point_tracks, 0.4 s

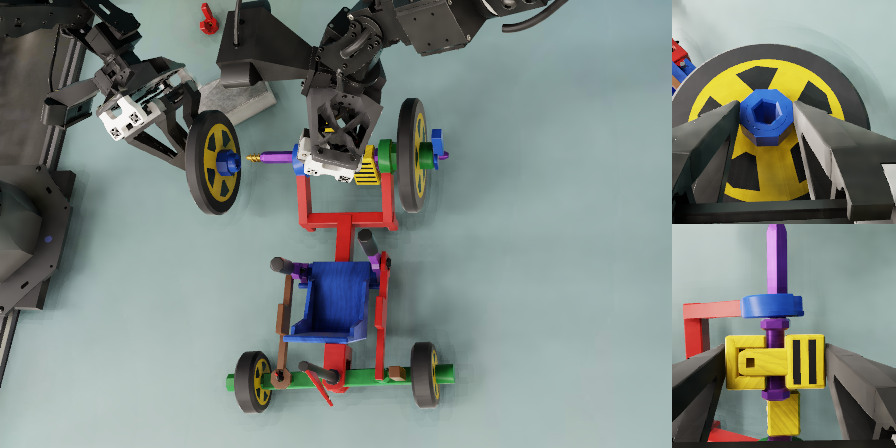R -13 -86 709, -25 37 90, 12 -91 41, 50. L -161 -80 779, 58 79 21, 24 -41 88, 28. Camera 707, -27 -36 -89
0: (354.0, 77.7, 0.602)
1: (318.7, 171.5, 0.695)
2: (327.5, 113.8, 0.724)
10: (129.5, 66.8, 0.754)
11: (204.7, 148.0, 0.800)
12: (187.1, 161.2, 0.758)

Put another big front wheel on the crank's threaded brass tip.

0: (354.3, 77.7, 0.602)
1: (319.5, 166.5, 0.698)
2: (326.9, 118.4, 0.721)
10: (135.1, 63.2, 0.750)
11: (207.7, 147.0, 0.791)
12: (195.1, 156.3, 0.760)
